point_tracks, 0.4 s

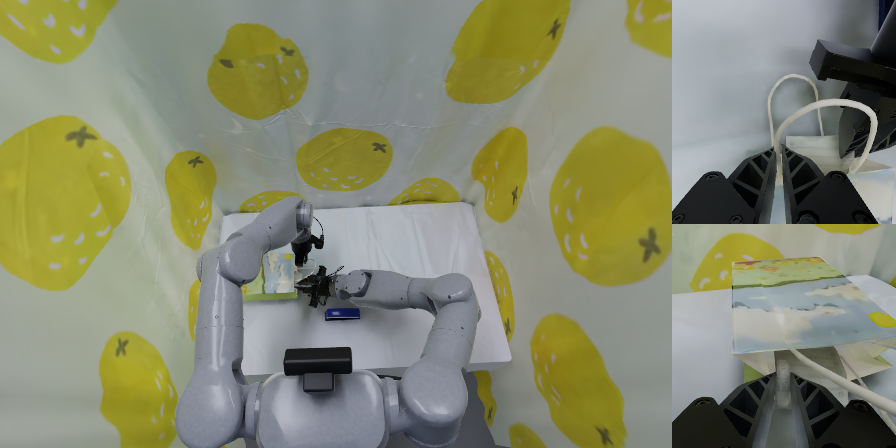R -131 213 1233, -84 6 54, 23 -86 46, 8. L -114 130 1245, 3 62 78, -7 78 -62, 3. Camera 1239, -2 -47 -88
0: (326.6, 287.0, 1.168)
1: (296.7, 289.8, 1.227)
2: (299.0, 282.1, 1.240)
10: (299.2, 241.3, 1.151)
11: (302.6, 264.4, 1.237)
12: (303.5, 258.7, 1.252)

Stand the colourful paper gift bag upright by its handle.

0: (324.8, 287.3, 1.171)
1: (295.5, 288.6, 1.232)
2: (297.2, 283.2, 1.241)
10: (299.2, 241.3, 1.151)
11: (302.8, 264.0, 1.238)
12: (303.5, 259.2, 1.251)
